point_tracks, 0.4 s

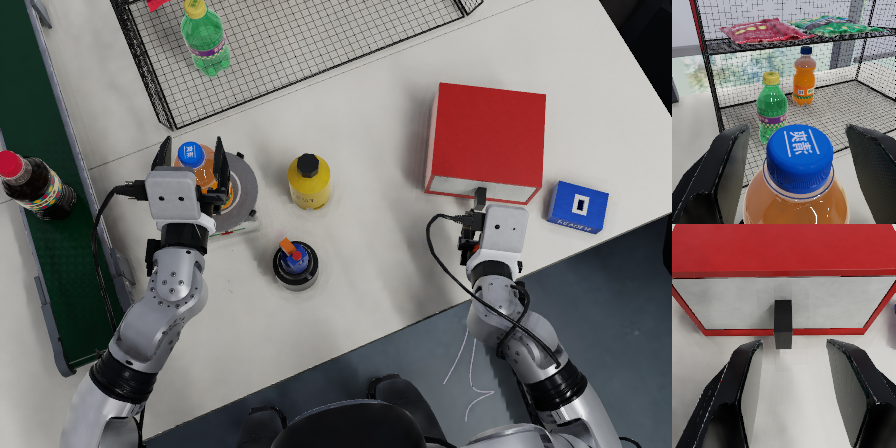R 204 -9 917, 11 -68 72, 99 12 -4, 36. L -164 -90 784, 1 -93 36, 100 2 0, 53. Camera 941, 0 -29 -96
0: (492.2, 283.6, 0.830)
1: (466.6, 214.9, 0.918)
2: (507.9, 220.0, 0.916)
10: (183.9, 243.9, 0.741)
11: (225.4, 146.1, 0.784)
12: (161.9, 145.1, 0.784)

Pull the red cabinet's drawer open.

0: (492.2, 283.6, 0.830)
1: (466.7, 214.9, 0.918)
2: (507.9, 220.0, 0.916)
10: (183.9, 243.1, 0.739)
11: (226.0, 144.7, 0.781)
12: (161.9, 143.4, 0.781)
